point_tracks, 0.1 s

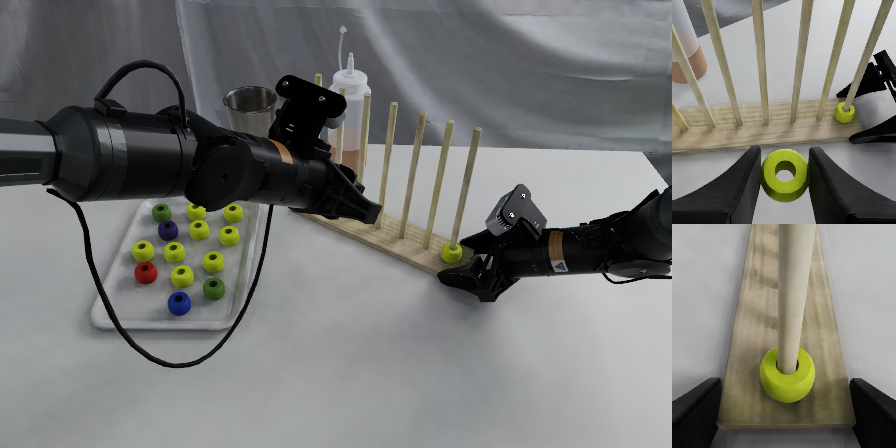R 175 51 698, -70 13 70, 54 -54 65, 71. L 8 -42 559, 50 4 86, 77 43 -47, 28. Camera 513, 2 -74 -67
0: (544.4, 252.7, 0.614)
1: (446.8, 280.0, 0.668)
2: (471.4, 242.2, 0.727)
10: (278.9, 173.6, 0.456)
11: (359.6, 195.2, 0.548)
12: (327.0, 178.5, 0.570)

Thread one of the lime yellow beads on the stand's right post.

0: (544.5, 252.7, 0.614)
1: (448.0, 278.1, 0.671)
2: (470.4, 243.9, 0.724)
10: (303.5, 154.4, 0.447)
11: (377.7, 178.4, 0.541)
12: (355.1, 166.8, 0.557)
